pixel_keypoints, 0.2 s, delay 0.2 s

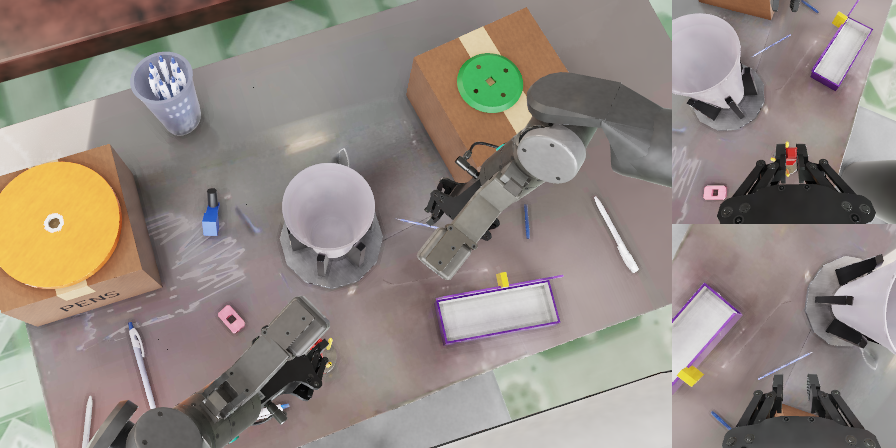R 137 2 936, -32 34 89, -78 -62 -4, 23. L -23 136 847, 52 -26 81, 68 70 -21, 10. Camera 1045, 0 -28 -96

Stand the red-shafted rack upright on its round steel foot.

R675447538651510538620486537 L417743499486683500474665497
